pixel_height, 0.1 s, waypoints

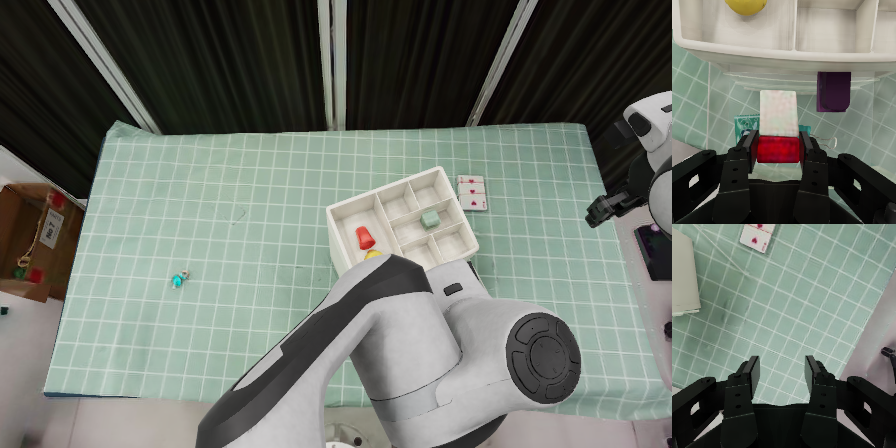R 416 603 268, 0 100 0, 93 0 37, 41. L 130 664 106, -9 97 23, 93 0 37, 35. Camera 875, -1 92 39, 100 2 0

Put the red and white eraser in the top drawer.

R609213272500500500501 L420323184502497501465
